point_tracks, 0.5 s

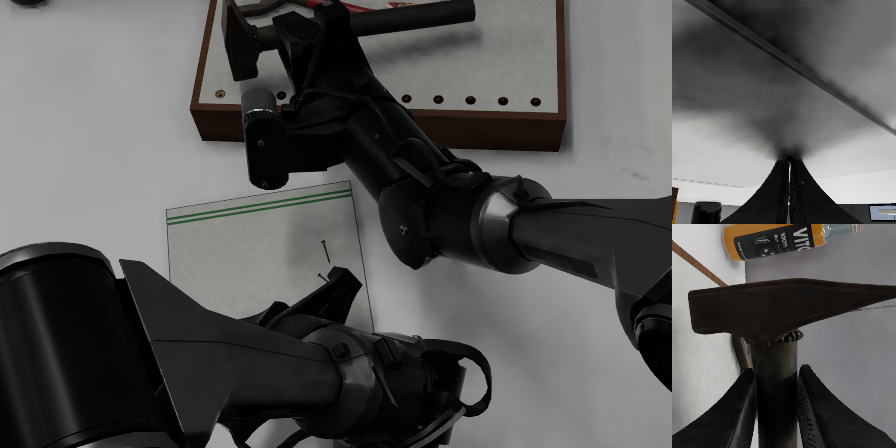R -35 -150 747, -48 -65 59, -1 -67 -74, 21. L -69 90 735, -53 -5 85, -59 74 -32, 0. Camera 707, -9 -45 -89
0: (365.8, 126.6, 0.676)
1: (293.3, 59.8, 0.762)
2: (291.3, 18.9, 0.732)
10: (327.9, 364.3, 0.633)
11: (242.2, 346.7, 0.732)
12: (257.8, 327.0, 0.738)

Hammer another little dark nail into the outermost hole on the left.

0: (365.7, 126.7, 0.676)
1: (292.8, 49.9, 0.754)
2: (291.8, 29.7, 0.740)
10: (325.3, 357.2, 0.620)
11: (240.4, 341.1, 0.720)
12: (256.2, 321.3, 0.726)
